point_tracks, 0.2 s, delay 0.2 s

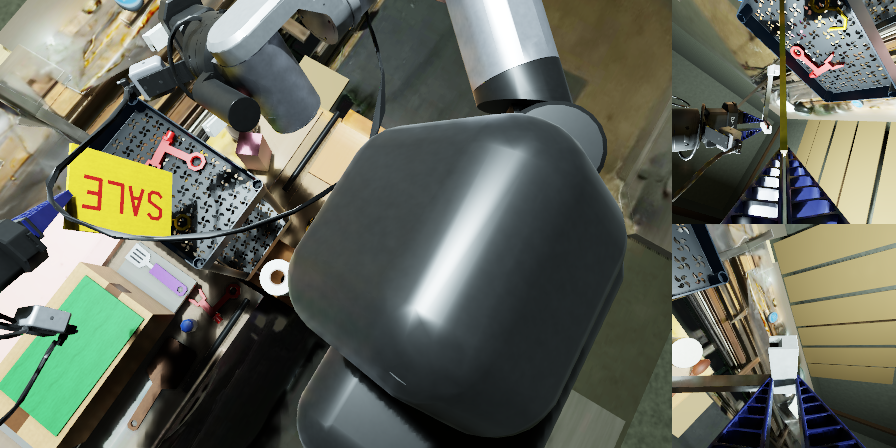R -243 -292 590, -65 -42 64, -29 -63 -72, 24. L -337 -31 488, 30 -60 74, -87 14 47, 5. Camera 950, 0 -18 -98
0: (209.6, 39.1, 0.514)
1: (182.5, 43.7, 0.606)
2: (165.3, 15.0, 0.575)
10: (-32.0, 264.5, 0.399)
11: (58.7, 200.5, 0.493)
12: (69.6, 197.1, 0.482)

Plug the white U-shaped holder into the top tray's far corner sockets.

0: (162.8, 58.9, 0.463)
1: (118.1, 59.8, 0.535)
2: (104.7, 49.2, 0.518)
10: (-31.9, 264.2, 0.399)
11: (59.9, 199.9, 0.492)
12: (68.6, 197.1, 0.483)
